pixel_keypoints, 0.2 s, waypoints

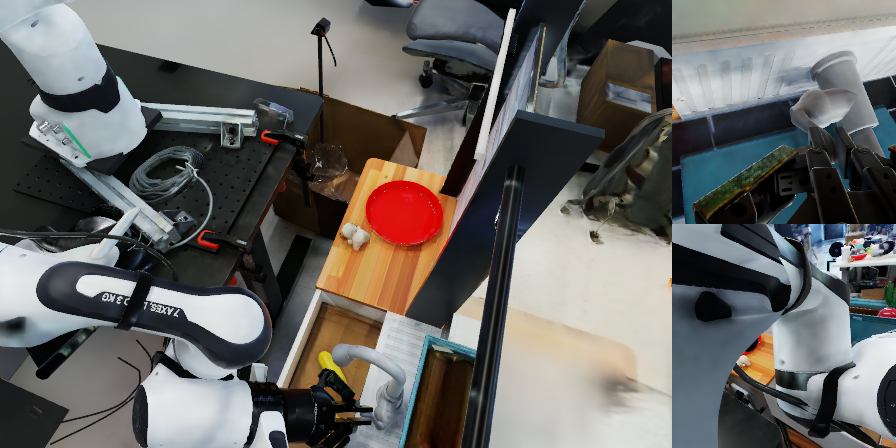R 44 313 661, 82 24 52, 12 -96 26, 14. Camera 914, 0 -54 -84

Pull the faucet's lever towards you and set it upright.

R470789478529795496531775490
